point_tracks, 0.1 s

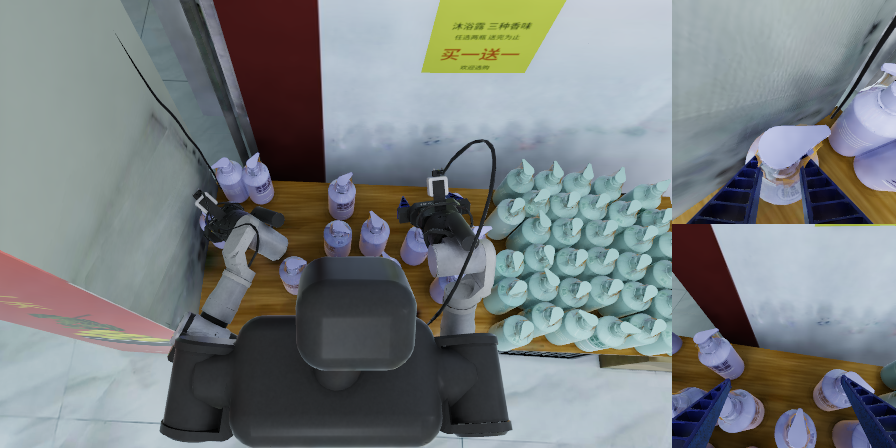R 219 -70 1218, -13 -54 83, 99 -14 6, 103. L -346 -23 1364, -63 -22 75, 60 -75 28, 32. Camera 1474, 0 -34 -94
0: (439.4, 221.7, 1.118)
1: (400.3, 199.2, 1.214)
2: (449.0, 192.2, 1.221)
10: (231.3, 225.4, 1.274)
11: (217.2, 208.6, 1.371)
12: (204.6, 222.7, 1.357)

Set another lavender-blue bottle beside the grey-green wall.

10: (231.5, 219.4, 1.279)
11: (213.1, 207.1, 1.370)
12: (208.3, 212.5, 1.365)
